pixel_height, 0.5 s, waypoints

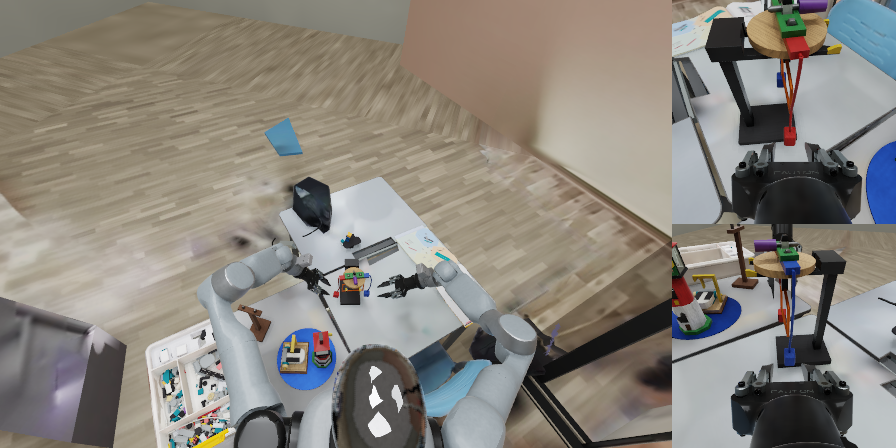R 198 1188 613, -80 60 5, 7 1 100, 43. L -19 1188 620, 62 79 -5, -7 0 -100, 43. Camera 1292, 1 77 64, 100 -1 0

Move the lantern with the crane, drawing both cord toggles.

R386287138501500501501 L322284147500500500501
